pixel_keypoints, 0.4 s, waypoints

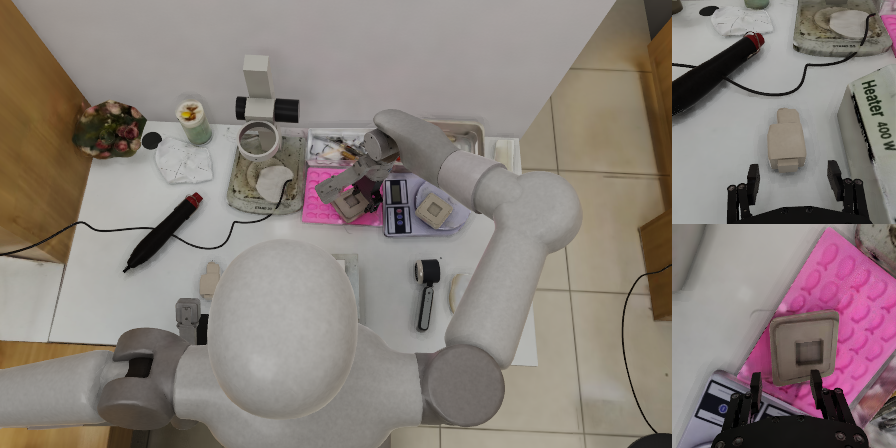R 65 -60 1281, -16 42 89, -52 -80 29, 46. L -288 182 1197, -2 -60 80, 100 -1 2, 65. Camera 1261, 1 -34 -94

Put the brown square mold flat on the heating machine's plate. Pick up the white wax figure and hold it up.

R534440532531493529516458529 L367668545394607542355610541
